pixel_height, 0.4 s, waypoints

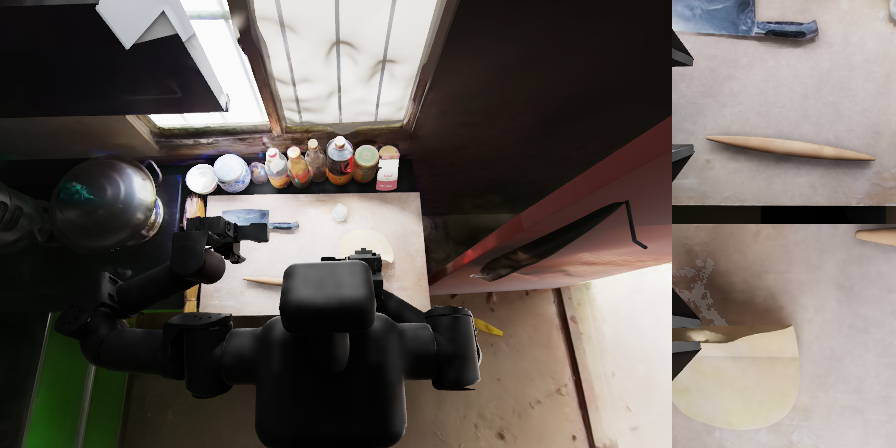R 77 1158 223, 7 97 22, -3 -22 98, 10. L -292 1006 234, 10 100 0, 3 0 -100, 55. Camera 1264, -1 96 29, 100 1 0

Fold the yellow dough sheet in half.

R364246119501496499497 L241249258500500500499
